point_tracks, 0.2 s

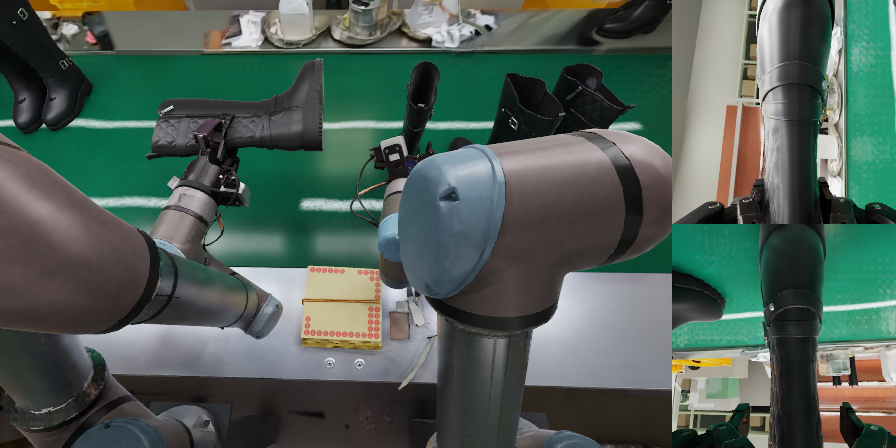R 173 -186 772, 22 -72 66, -98 -19 11, 75. L -208 -191 666, 20 -85 48, 6 50 86, 45. Camera 780, -2 -48 -88
0: (407.1, 175.6, 0.693)
1: (431.7, 146.7, 0.767)
2: (390.7, 139.8, 0.777)
10: (208.2, 175.3, 0.608)
11: (236.6, 139.9, 0.694)
12: (225.7, 115.4, 0.638)

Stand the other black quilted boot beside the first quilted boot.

0: (408.0, 170.6, 0.711)
1: (432.4, 141.1, 0.782)
2: (392.2, 134.6, 0.792)
10: (208.1, 175.4, 0.607)
11: (233.3, 132.8, 0.676)
12: (229.2, 123.6, 0.655)
